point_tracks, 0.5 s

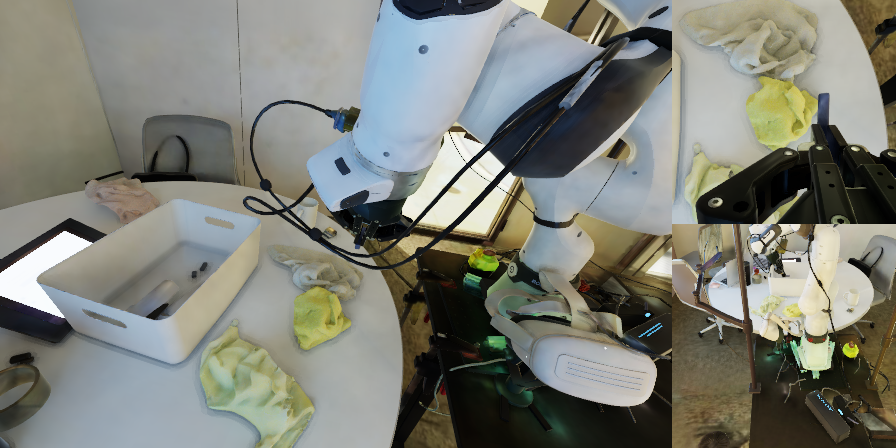R 43 22 461, -8 50 86, 94 34 -10, 8. Camera 594, 14 -84 -53
0: (375.8, 195.7, 0.357)
1: (353.3, 234.1, 0.462)
2: (368.7, 239.7, 0.459)

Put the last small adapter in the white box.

0: (297.5, 188.0, 0.390)
1: (297.6, 226.7, 0.495)
2: (308.1, 229.0, 0.493)
